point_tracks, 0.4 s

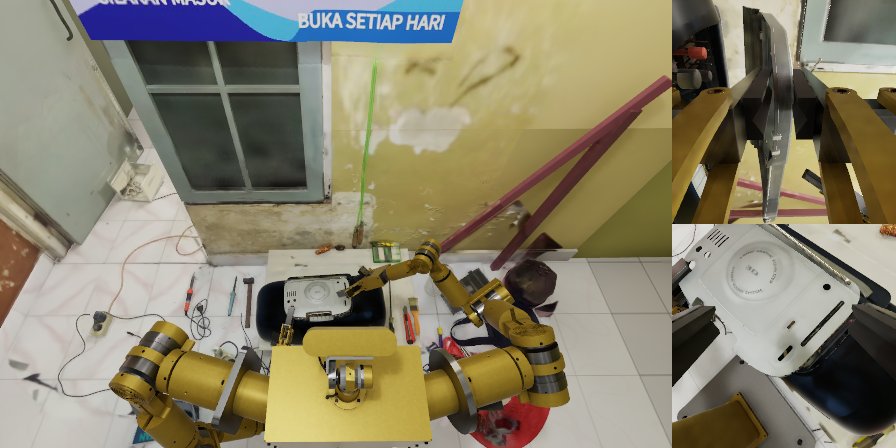R 37 239 1371, -59 31 74, 61 -43 67, 91. L -171 341 1397, 16 -85 50, -6 -52 -86, 14. Camera 1787, 1 -56 -83
0: (366.6, 280.7, 1.282)
1: (337.0, 295.0, 1.334)
2: (354.3, 279.1, 1.408)
10: (284.8, 343.7, 1.336)
11: (291.1, 310.8, 1.382)
12: (292.6, 313.5, 1.411)

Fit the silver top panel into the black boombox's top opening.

10: (286.0, 345.6, 1.333)
11: (292.8, 313.2, 1.386)
12: (293.6, 314.9, 1.403)
